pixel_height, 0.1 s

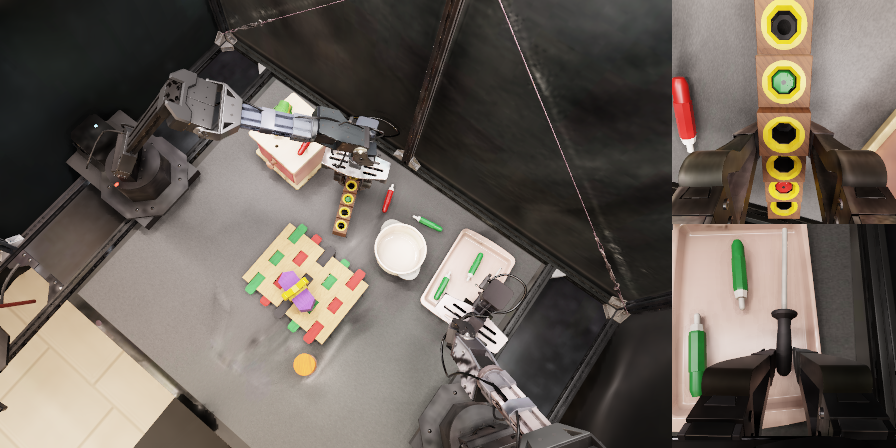R 294 1067 129, 35 83 44, 79 -1 -61, 12. L 31 1070 424, -3 100 1, -97 -3 25, 32. Camera 1107, -1 96 29, 100 1 0

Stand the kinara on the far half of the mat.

R472306043501499500488 L356182052500500496468
